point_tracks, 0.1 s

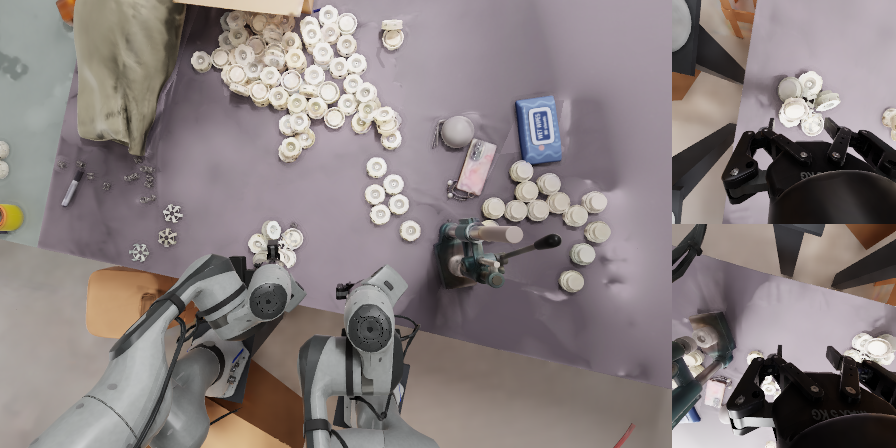R 77 161 831, 7 0 100, -100 1 7, 76. L -177 114 926, -15 -9 98, -2 -100 -9, 87. Camera 1025, -6 -1 -100
0: (366.8, 296.0, 0.712)
1: (384.1, 285.7, 0.828)
2: (347.2, 285.4, 0.835)
10: (273.5, 273.2, 0.808)
11: (274.4, 245.0, 0.921)
12: (275.9, 281.3, 0.931)

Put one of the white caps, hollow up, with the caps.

0: (366.8, 296.0, 0.712)
1: (384.4, 285.7, 0.828)
2: (347.0, 285.4, 0.835)
10: (274.1, 270.0, 0.842)
11: (274.9, 243.2, 0.955)
12: (276.3, 278.0, 0.965)
